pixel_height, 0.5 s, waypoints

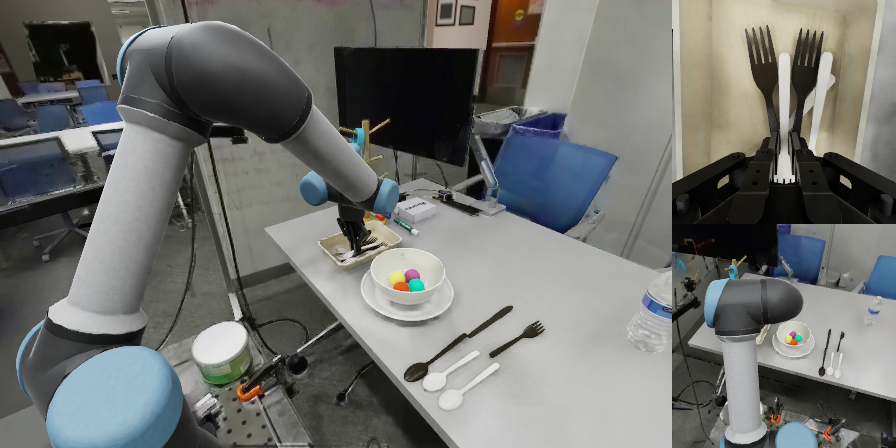R 28 542 828, 6 100 4, 61 0 -80, 10. Camera 575, -3 49 87, 100 5 0

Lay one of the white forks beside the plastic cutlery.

R360223117504504495490
